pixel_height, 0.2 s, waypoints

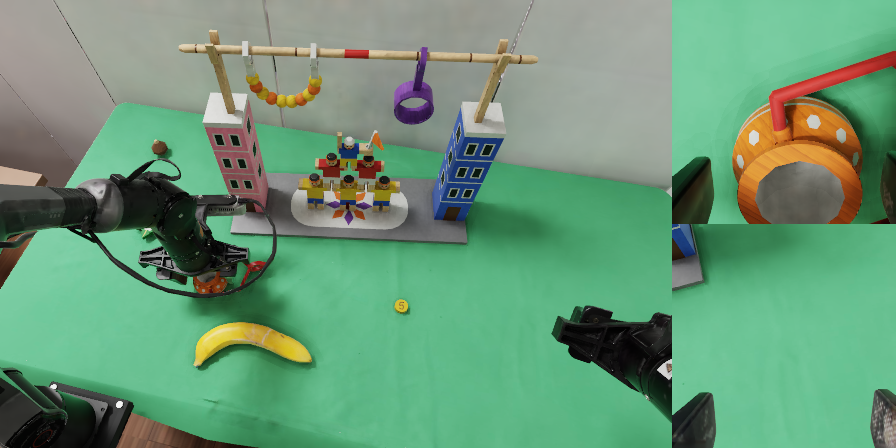R 301 469 145, 18 78 60, 95 2 -31, 67. L -215 681 300, 0 100 1, 100 0 4, 71. Camera 724, 0 86 51, 100 0 0

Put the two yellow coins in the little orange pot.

R615328255500500500501 L202266076500500500499
